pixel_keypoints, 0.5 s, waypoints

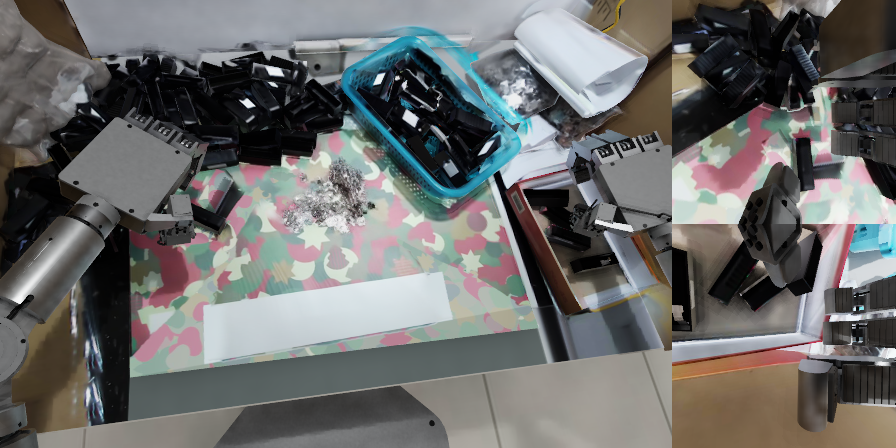R 406 -53 698, -3 16 99, -28 95 -16, 33, tips -59 -69 135, -66 -109 131, -42 -126 130, -6 -90 65. L -229 -34 592, -15 48 86, -12 -88 47, 46, tips -58 82 129, -64 135 124, -42 160 129, -11 105 34. Camera 655, 13 -36 -92

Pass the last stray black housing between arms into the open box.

R818404451762415461755466458t500500500i500500500m500500500r500500499 L329391548344425543343491553t500500500i500499500m501499500r500500499
